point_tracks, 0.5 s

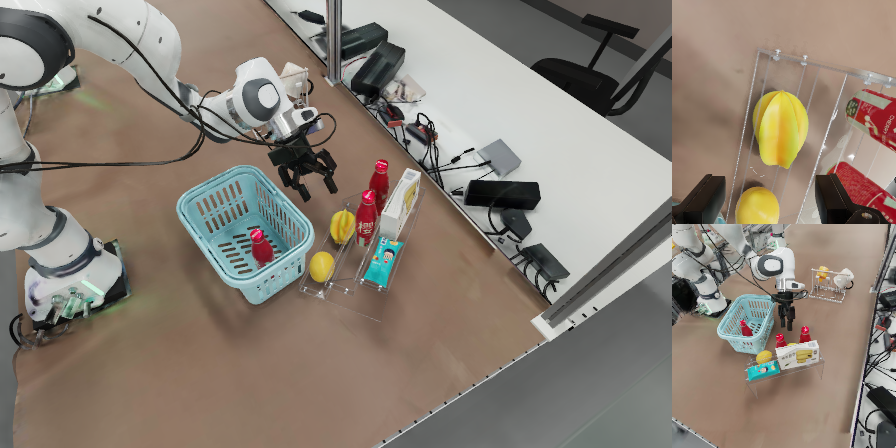R -40 -75 1001, 43 80 42, 86 -22 -47, 64. Camera 891, 0 -60 -80
0: (299.6, 156.5, 0.951)
1: (307.9, 199.8, 1.021)
2: (334.3, 191.9, 0.982)

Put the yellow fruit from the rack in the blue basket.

0: (307.0, 169.4, 0.967)
1: (315.2, 211.2, 1.036)
2: (341.4, 203.4, 0.997)
